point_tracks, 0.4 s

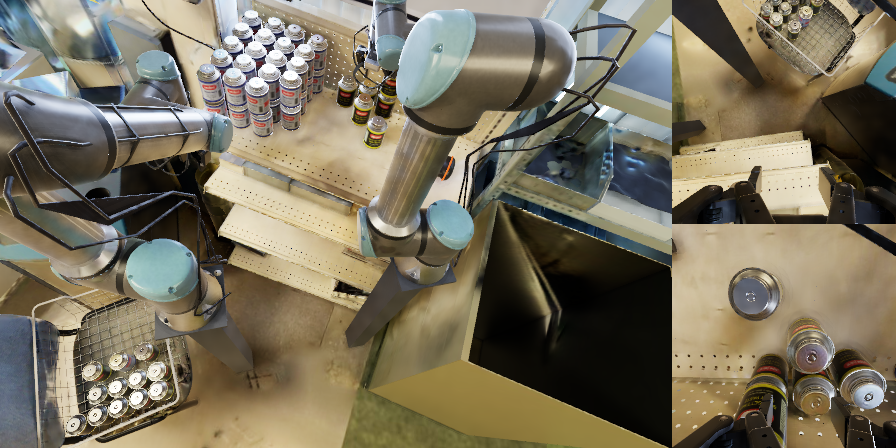R 125 -454 1076, 0 22 97, -92 -39 9, 56. L -400 -173 976, -11 48 87, -88 -45 14, 57. Camera 876, 11 -48 -87
0: (381.4, 49.4, 0.959)
1: (387.7, 81.4, 1.072)
2: (365.0, 72.8, 1.079)
10: (181.9, 131.9, 0.872)
11: (182.2, 156.6, 0.981)
12: (204.9, 168.3, 0.971)

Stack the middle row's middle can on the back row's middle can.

0: (369.8, 64.3, 0.979)
1: (377.1, 94.2, 1.093)
2: (355.0, 85.8, 1.100)
10: (182.0, 131.8, 0.872)
11: (182.3, 156.5, 0.981)
12: (204.8, 168.2, 0.971)
